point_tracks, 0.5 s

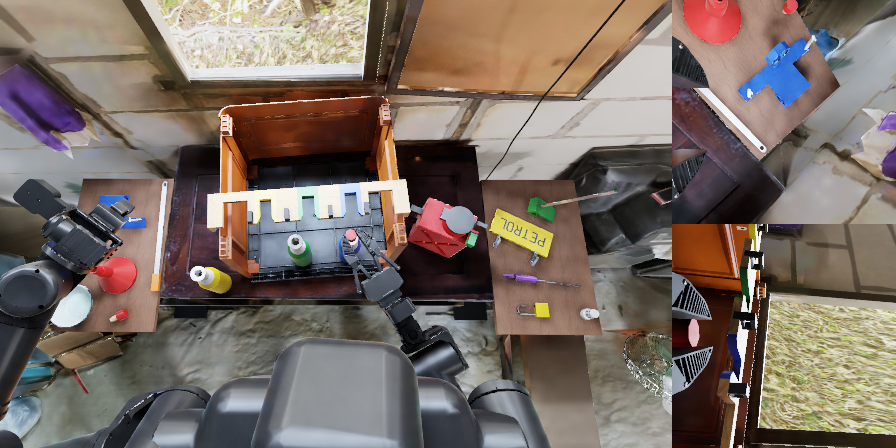R 35 28 805, -52 -85 9, 85 -52 6, 22. L -489 -14 827, -27 -18 95, 67 -74 5, 52. Camera 1049, -1 -28 -96
0: (381.5, 284.5, 0.794)
1: (343.8, 242.0, 0.803)
2: (360.3, 231.8, 0.806)
10: (99.2, 227.7, 0.714)
11: (128.6, 205.8, 0.829)
12: (105.9, 229.6, 0.826)

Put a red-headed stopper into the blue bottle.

0: (379.1, 282.1, 0.806)
1: (348.1, 236.3, 0.814)
2: (355.9, 232.0, 0.816)
10: (60.9, 241.3, 0.781)
11: (86.6, 223.9, 0.898)
12: (66.9, 247.4, 0.886)
